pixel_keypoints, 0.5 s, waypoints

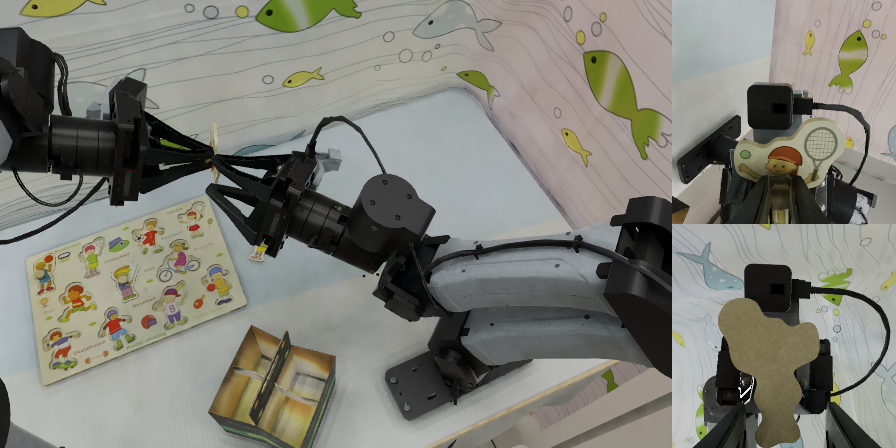R -123 -50 558, -91 -42 -1, -32 68 65, 39. L -149 -74 563, 88 2 48, 35 -72 -60, 11. Camera 709, 0 -53 -85

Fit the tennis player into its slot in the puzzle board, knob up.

R515472510423373533422435559 L237384502359393516356414503
